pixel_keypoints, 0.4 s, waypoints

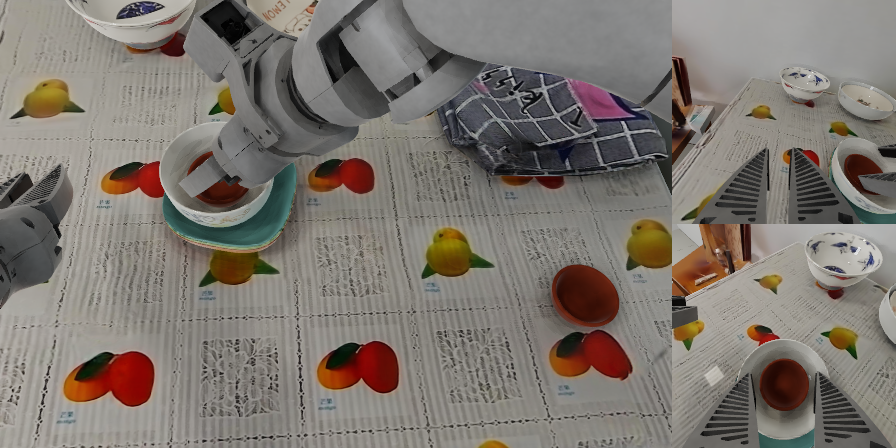R -126 -68 593, -48 12 87, 61 -66 43, 79. L -286 -41 532, -14 -43 89, 97 -23 4, 27. Camera 574, 7 -51 -86

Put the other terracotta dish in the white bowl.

R485349422392442430464348440 L156521500234428500182447500
